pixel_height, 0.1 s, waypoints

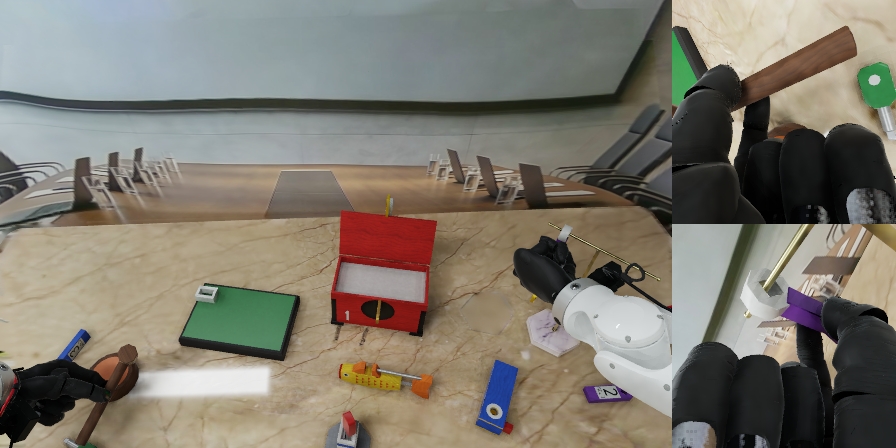R 365 603 523, 58 49 65, 74 1 -67, 10, tips 14 -134 184, 14 -155 183, -3 -130 114, 11 -124 105, 25 -126 96. L -372 704 326, 94 32 12, -34 86 37, 12, tips -7 143 198, -10 155 184, -25 138 99, -4 131 97, 12 130 94. Camera 810, -1 71 70, 100 2 0

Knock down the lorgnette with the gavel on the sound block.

R555252207500500500490t500500500i500500500 L092388117484482479488t500501500
